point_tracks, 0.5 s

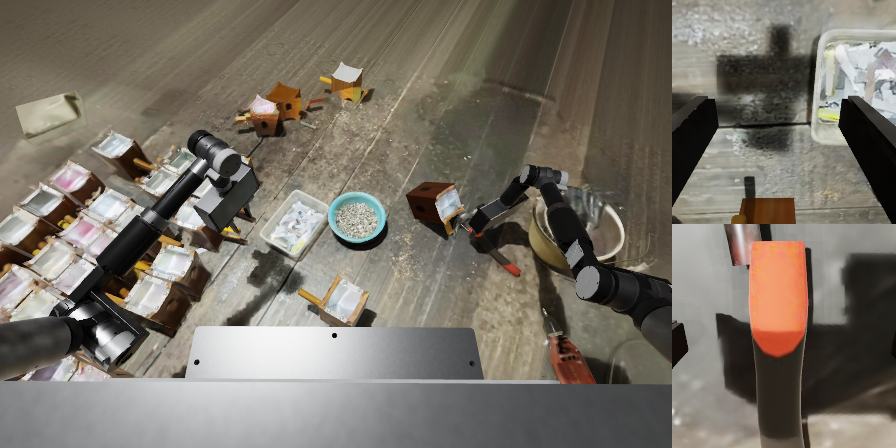R 478 21 1049, 1 49 87, 87 -44 24, 82. L -250 -5 852, 0 49 87, 50 -75 43, 48. Base. Camera 968, 0 -49 -87
0: (497.9, 211.2, 0.944)
1: (470.0, 237.2, 1.037)
2: (493.6, 223.5, 1.061)
10: (229.0, 196.4, 0.748)
11: (250.0, 212.6, 0.866)
12: (233.9, 231.6, 0.838)
base: (0.000, 0.000, 0.000)

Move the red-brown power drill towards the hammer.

0: (501.2, 207.2, 0.925)
1: (472.5, 234.0, 1.018)
2: (496.5, 220.1, 1.042)
10: (229.1, 196.4, 0.748)
11: (250.0, 212.7, 0.867)
12: (234.0, 231.7, 0.838)
